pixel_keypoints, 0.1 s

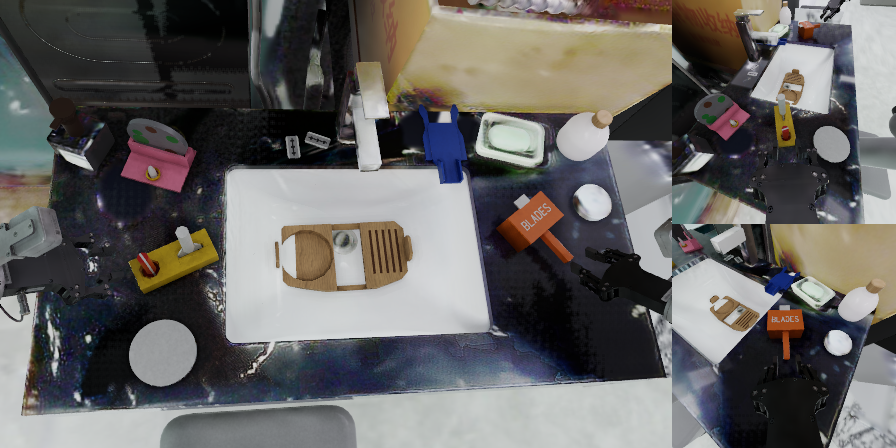R 404 62 878, -57 -36 74, 76 -58 30, 33. L -312 55 744, 63 -5 77, 40 88 -26, 31. Camera 1012, 13 -34 -93

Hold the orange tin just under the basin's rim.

R826610504741576502762544504 L177577500278588499267533501
